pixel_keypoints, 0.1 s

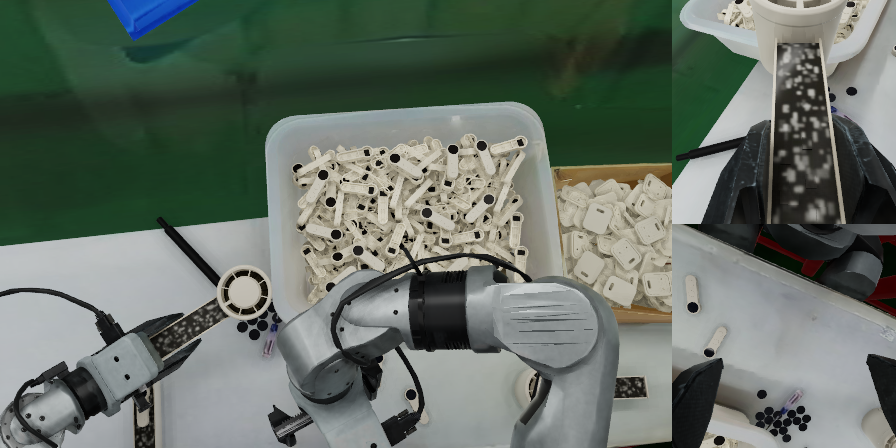R -8 194 675, 3 56 83, -88 41 -25, 80. L -167 118 727, 69 -41 60, 53 84 -4, 27. Camera 867, 0 -26 -97

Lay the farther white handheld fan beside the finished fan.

R487719500537749501447823499 L200807536285680534260660535
